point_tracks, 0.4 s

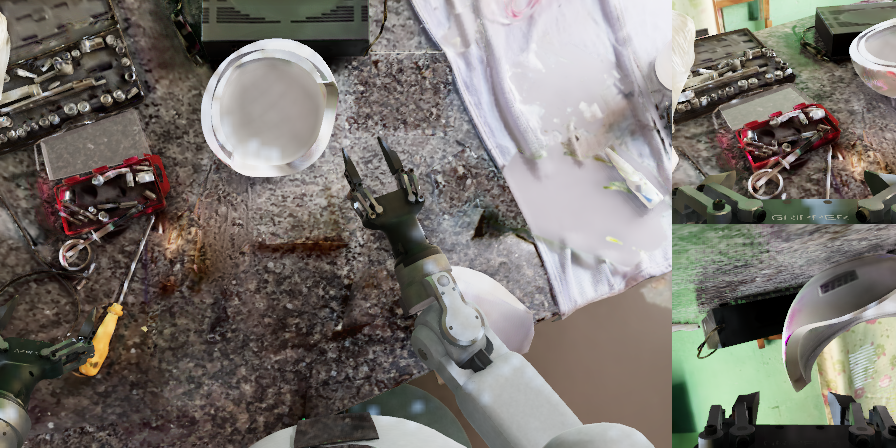R 39 -108 1203, -40 -87 28, -90 31 -32, 55. L -367 101 1098, 12 -63 76, 99 15 -3, 102. Camera 1256, 0 -23 -97
0: (398.7, 221.7, 1.169)
1: (386.2, 141.8, 1.215)
2: (340.0, 156.6, 1.191)
10: (19.5, 371.4, 1.006)
11: (102.2, 308.2, 1.096)
12: (11.5, 294.3, 1.099)

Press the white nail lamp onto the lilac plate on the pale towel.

0: (383.2, 198.5, 1.182)
1: (371.4, 118.9, 1.224)
2: (324.3, 136.4, 1.208)
